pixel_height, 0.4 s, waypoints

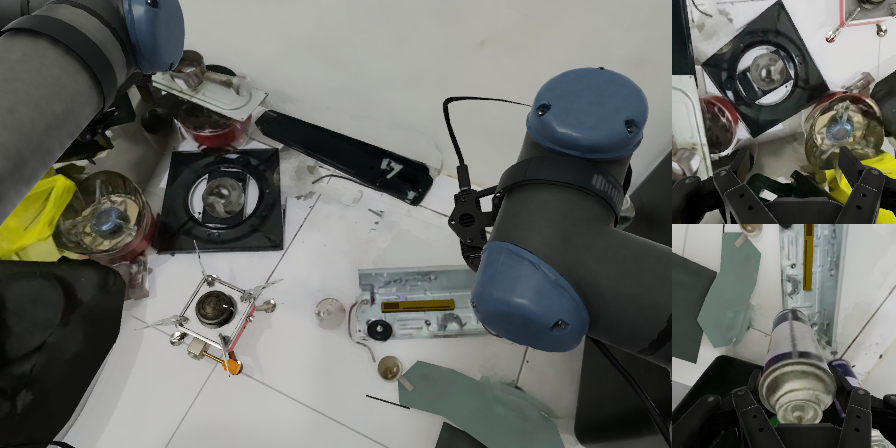R 238 563 236, 21 98 0, 0 0 100, 70. L -309 545 473, 0 100 0, -50 0 -87, 87. Camera 766, -1 87 49, 100 1 0

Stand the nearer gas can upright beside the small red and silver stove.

R413310200500500500460 L130124221500500500501
